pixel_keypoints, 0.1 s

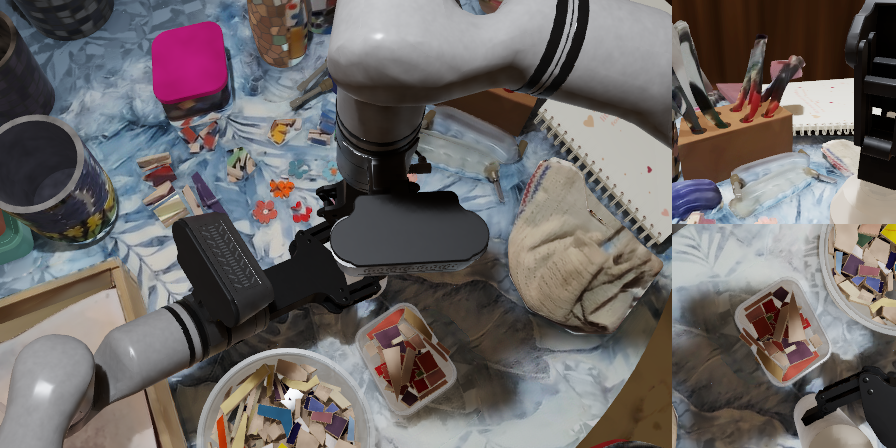R 28 -1 657, 0 35 94, -100 5 -2, 21. L 27 30 732, 76 -31 56, 54 79 -29, 52. Camera 797, 0 -35 -94

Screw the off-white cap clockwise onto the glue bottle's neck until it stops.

R536419499540501498519495501 L432606500541578502510507498
